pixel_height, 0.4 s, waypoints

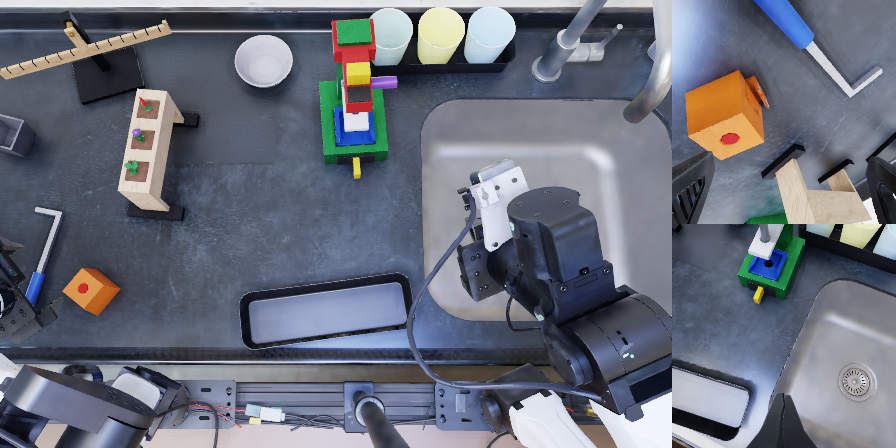R 160 631 154, -22 80 56, 93 0 38, 0. L -426 778 118, 8 90 43, -56 -32 77, 89. Camera 885, 0 97 24, 100 0 0

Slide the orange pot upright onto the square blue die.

R473226255 L051298088485475471501
